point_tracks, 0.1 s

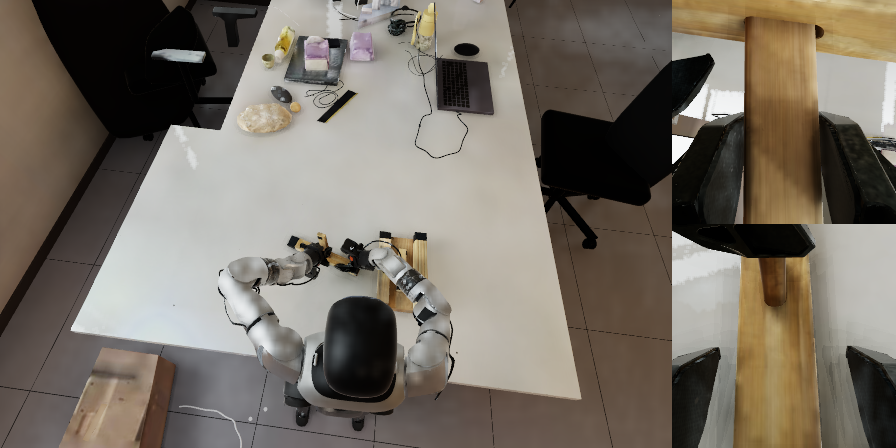R 15 104 1135, -68 6 73, 44 -76 48, 52. L -30 70 1123, 42 -23 88, -89 -30 34, 26. Camera 1057, 3 -52 -86
0: (370.9, 258.9, 1.047)
1: (335.7, 268.4, 1.118)
2: (346.1, 249.1, 1.152)
10: (306.4, 260.1, 1.018)
11: (319.1, 245.0, 1.131)
12: (332.7, 249.9, 1.115)

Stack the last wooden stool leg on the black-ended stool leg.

0: (370.5, 260.2, 1.054)
1: (335.7, 270.1, 1.124)
2: (345.8, 250.8, 1.159)
10: (305.3, 261.5, 1.020)
11: (321.5, 248.1, 1.130)
12: (327.4, 250.2, 1.123)
